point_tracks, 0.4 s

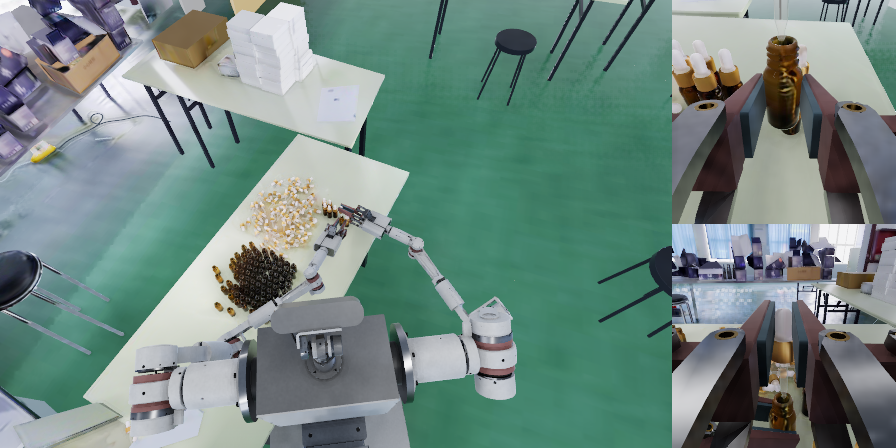R 27 -61 1406, -86 -42 29, 51 -74 44, 11. L 22 -7 1487, 35 -56 75, 93 29 -22, 21. Camera 1334, -2 -54 -84
0: (370.0, 221.4, 1.371)
1: (340.9, 211.3, 1.400)
2: (344.8, 205.7, 1.413)
10: (330.7, 239.4, 1.397)
11: (345.9, 223.9, 1.483)
12: (336.6, 221.0, 1.492)

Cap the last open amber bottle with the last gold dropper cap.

0: (369.8, 222.5, 1.378)
1: (341.4, 211.8, 1.408)
2: (344.3, 207.6, 1.418)
10: (330.8, 239.4, 1.397)
11: (345.2, 223.6, 1.483)
12: (337.3, 221.2, 1.491)
